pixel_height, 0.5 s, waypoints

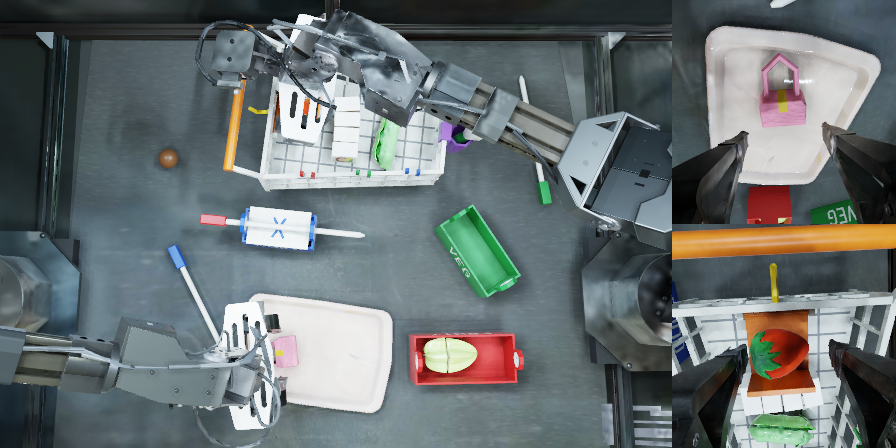R -48 730 263, -28 96 5, 14 -2 99, 61. L -74 799 -76, 18 98 2, -11 0 99, 58. Camera 862, 1 99 14, 100 -1 0

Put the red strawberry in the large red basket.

R296110120498500498481 L277356063500500500501
